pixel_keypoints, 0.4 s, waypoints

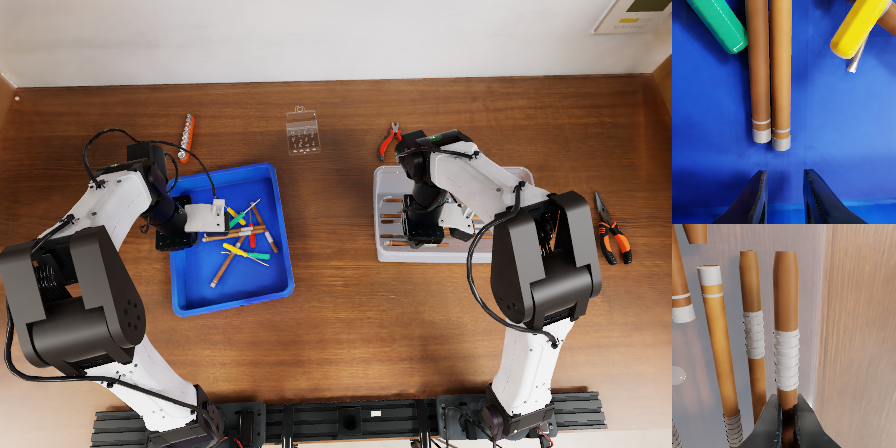R 159 38 799, -2 61 79, -1 79 -61, 7. L -292 29 810, 7 37 93, 14 92 -37, 19. Camera 794, 1 -37 -93

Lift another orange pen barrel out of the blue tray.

R589475517578528509578539514 L334492517360537515360515513
